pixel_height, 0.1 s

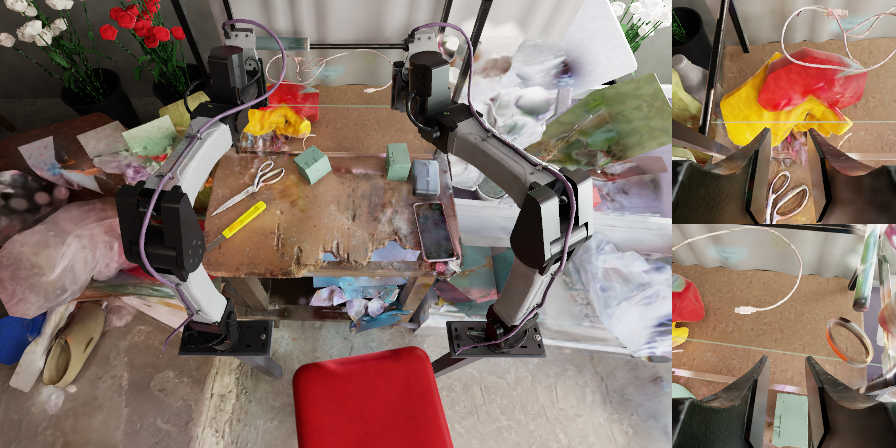R 144 587 677, -10 28 95, 99 0 11, 29. L -203 588 689, 3 33 94, 100 1 -3, 29. Camera 855, -2 88 48, 100 2 0

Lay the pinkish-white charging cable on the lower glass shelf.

done
